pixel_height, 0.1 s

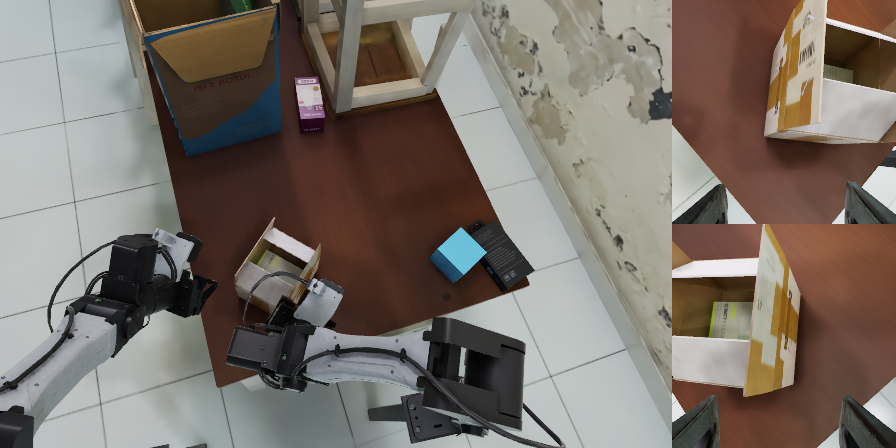R 19 869 190, 6 78 62, 89 24 -39, 60. L -174 863 239, 42 80 44, 89 -27 -36, 57. Camera 1103, 9 92 39, 100 -9 0

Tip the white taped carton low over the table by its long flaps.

R296309230508507502492 L209277235505505494495
